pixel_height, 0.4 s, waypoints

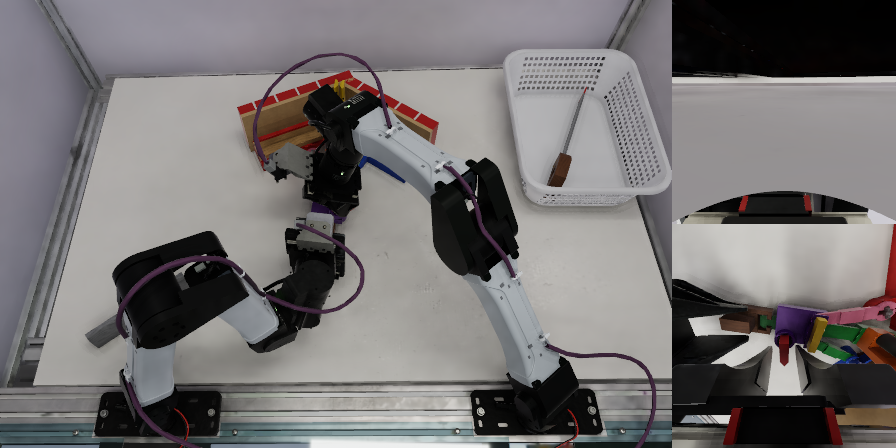R -23 878 547, -33 94 -4, -3 4 100, 37. L -54 888 481, 14 17 98, -99 0 14, 47. Camera 929, -3 87 50, 100 3 0

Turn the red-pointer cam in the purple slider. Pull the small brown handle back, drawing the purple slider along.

R338202057501499501499 L321238040500500501501
